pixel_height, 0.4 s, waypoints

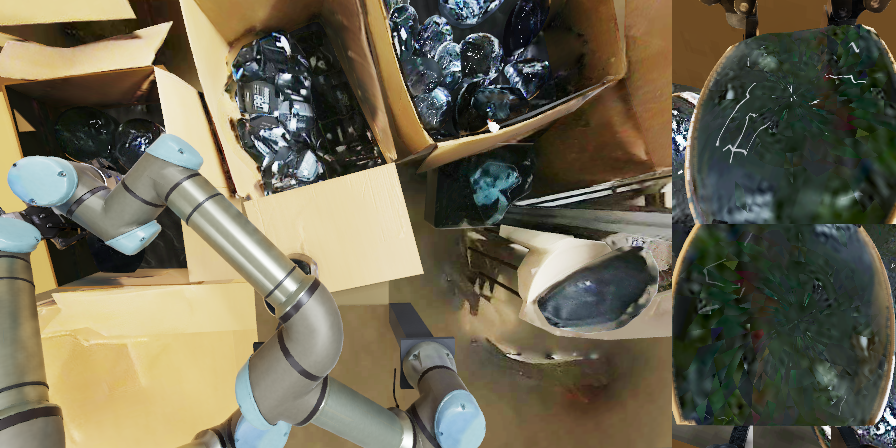R -531 706 1, -32 95 -3, -44 -12 89, 45. L -636 705 -52, 42 86 28, 45 7 -89, 61. Camera 1089, 1 99 -13, 100 -1 0

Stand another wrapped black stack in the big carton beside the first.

R133190362500499500499 L097208361500500499499
